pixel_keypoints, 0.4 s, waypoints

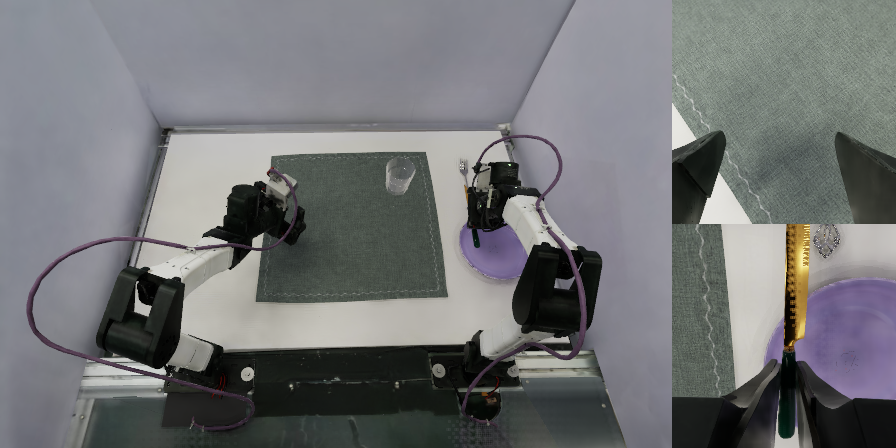R 362 -6 1010, 0 4 100, 100 1 0, 11. L -122 -19 988, 53 -34 78, 80 52 -32, 91. Camera 953, 1 -51 -86

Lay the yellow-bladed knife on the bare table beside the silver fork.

R676449567651457559658457559 L473489543517481533483446533
